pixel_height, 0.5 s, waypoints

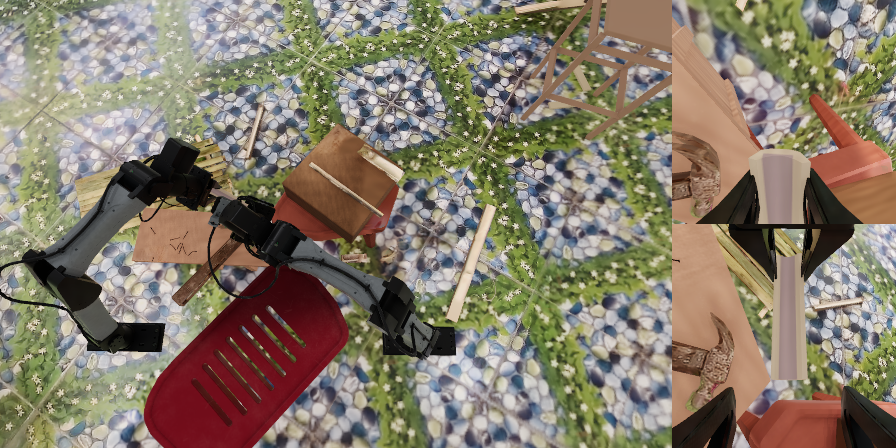R -225 816 258, -46 71 54, 42 -36 83, 63. L -329 863 336, 28 93 25, 44 -35 83, 29. Camera 1199, 0 96 27, 100 0 0

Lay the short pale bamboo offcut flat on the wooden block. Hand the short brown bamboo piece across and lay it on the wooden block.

R241208343501502500501 L215191335500500500471
